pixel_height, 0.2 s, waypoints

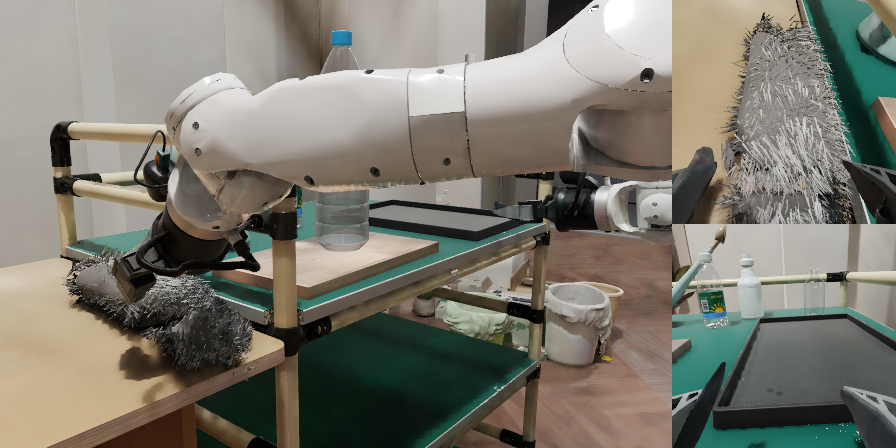R 317 180 1059, -75 13 65, 66 6 75, 86. L -189 192 642, -41 65 64, 70 -24 68, 85. Camera 262, 0 19 98, 100 0 0

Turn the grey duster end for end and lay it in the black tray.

L177296052500500499500
